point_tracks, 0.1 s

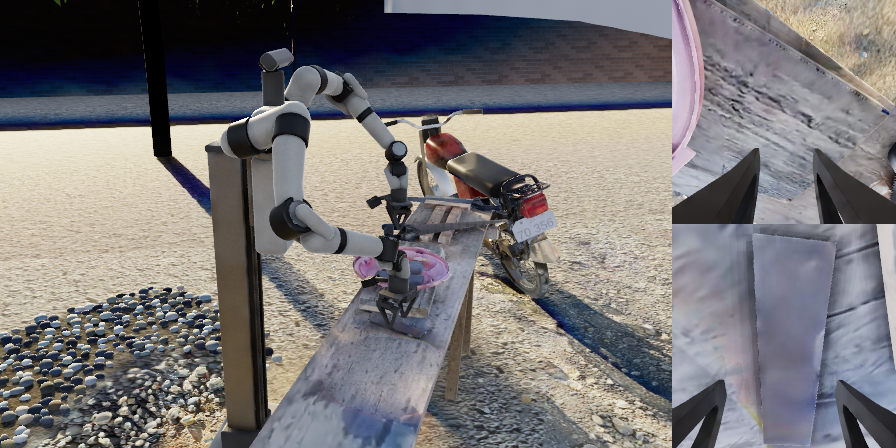R 167 261 1662, 0 94 34, 60 -27 76, 70. L 211 5 2070, 1 94 33, -26 -32 91, 33. Base. Camera 845, 0 -94 -34
0: (398.5, 279.2, 1.621)
1: (388.2, 325.6, 1.628)
2: (405.4, 312.8, 1.696)
10: (398.8, 191.6, 2.030)
11: (395.1, 222.8, 2.094)
12: (400.6, 227.9, 2.045)
base: (0.000, 0.000, 0.000)

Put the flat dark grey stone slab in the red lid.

0: (398.4, 281.5, 1.624)
1: (387.8, 327.9, 1.630)
2: (405.3, 314.9, 1.699)
10: (398.8, 191.6, 2.030)
11: (395.0, 222.8, 2.094)
12: (400.6, 227.9, 2.045)
